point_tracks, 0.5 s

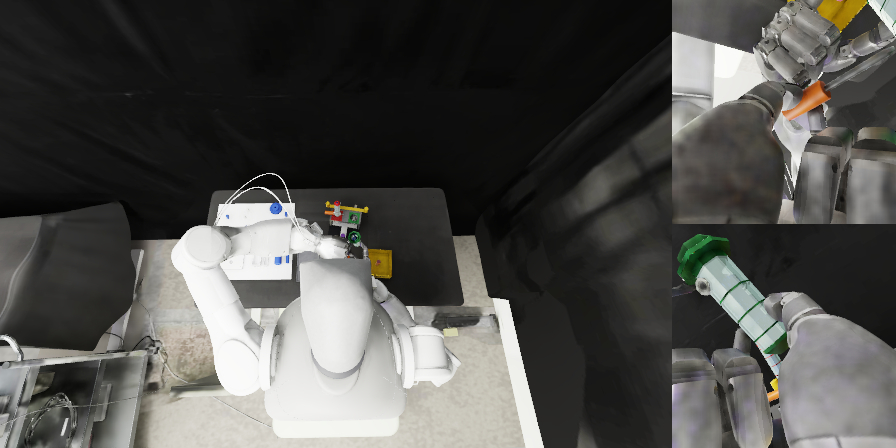R 81 75 1089, 7 -93 -36, 96 16 -23, 27, tips -40 -78 197, -39 -114 197, -19 -77 100, 0 -79 94, 19 -84 81. L 38 138 1025, 43 27 86, 88 10 -47, 13, tips -39 87 192, -38 108 194, -17 76 101, 2 78 95, 22 81 85. Camera 1268, -1 -37 -93
0: (353.7, 269.7, 1.132)
1: (350.8, 242.1, 1.094)
2: (362.4, 244.2, 1.084)
3: (-0.040, -0.078, 0.197)
4: (-0.039, -0.114, 0.197)
5: (-0.019, -0.077, 0.100)
6: (0.000, -0.079, 0.094)
7: (0.019, -0.084, 0.081)
10: (331.7, 255.7, 0.921)
11: (350.2, 261.9, 1.017)
12: (342.2, 260.4, 1.032)
13: (-0.039, 0.087, 0.192)
14: (-0.038, 0.108, 0.194)
15: (-0.017, 0.076, 0.101)
16: (0.002, 0.078, 0.095)
17: (0.022, 0.081, 0.085)

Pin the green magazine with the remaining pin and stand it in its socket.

0: (353.8, 269.7, 1.132)
1: (354.2, 242.7, 1.091)
2: (359.2, 243.6, 1.087)
4: (-0.039, -0.113, 0.197)
10: (332.5, 253.3, 0.924)
11: (349.3, 259.7, 1.022)
12: (344.5, 258.8, 1.032)
